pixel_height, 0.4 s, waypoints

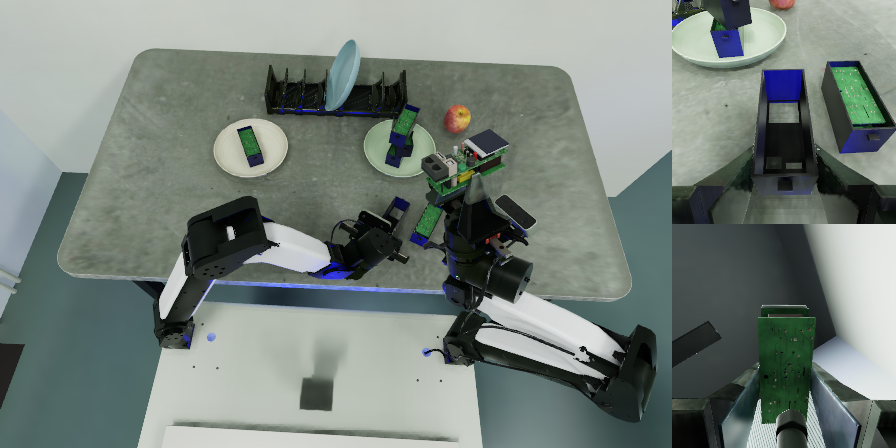R 162 406 284, -25 -93 26, -38 34 86, 35. L 135 869 446, 46 50 73, 85 0 -53, 40. Camera 920, 2 89 46, 100 -2 0

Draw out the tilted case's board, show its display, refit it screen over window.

R464175514501499499465 L384232037500500502460
